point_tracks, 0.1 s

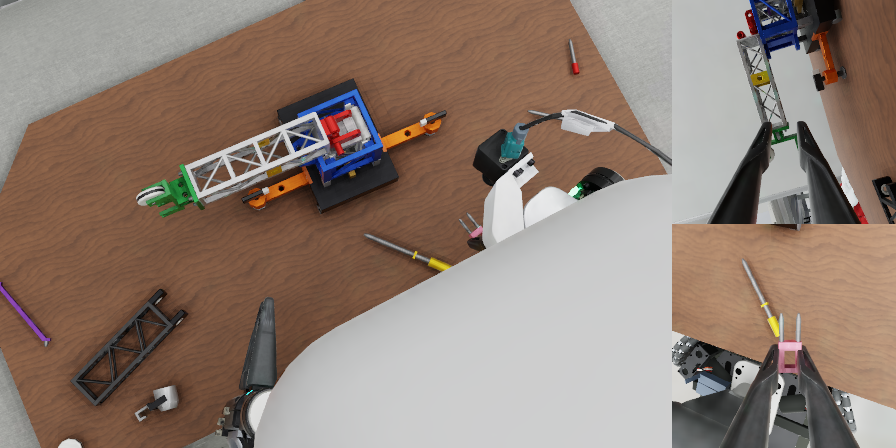R 133 9 726, -42 0 91, 75 -57 34, 13. L -58 83 713, 10 -95 30, -28 26 92, 19. Camera 817, 0 -17 -99
0: (574.9, 235.5, 0.617)
1: (470.8, 244.3, 0.720)
2: (495.8, 223.4, 0.732)
10: (253.1, 458.0, 0.677)
11: (265.9, 320.8, 0.731)
12: (274.7, 313.9, 0.695)

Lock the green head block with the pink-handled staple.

0: (564.2, 241.8, 0.616)
1: (463.8, 245.1, 0.720)
2: (478.9, 232.3, 0.727)
10: (255.2, 461.8, 0.675)
11: (272.0, 324.7, 0.730)
12: (281.9, 318.1, 0.694)
